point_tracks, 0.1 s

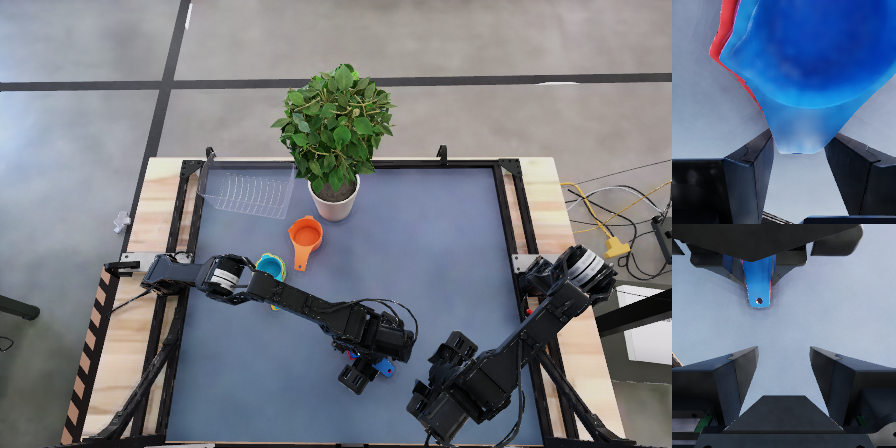R 191 314 865, -24 20 95, 59 -75 30, 46. L 104 326 950, 31 59 74, 58 -73 34, 34. Camera 1025, -1 -42 -91
0: (454.3, 380.8, 0.751)
1: (417.0, 384.7, 0.855)
2: (433.3, 358.1, 0.875)
10: (367.5, 343.8, 0.861)
11: (386.6, 353.3, 0.959)
12: (374.0, 372.9, 0.941)

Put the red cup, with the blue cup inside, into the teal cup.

0: (454.3, 380.8, 0.751)
1: (417.0, 384.8, 0.855)
2: (433.4, 358.1, 0.875)
10: (367.3, 343.7, 0.862)
11: (382.5, 359.3, 0.955)
12: (377.9, 366.5, 0.948)
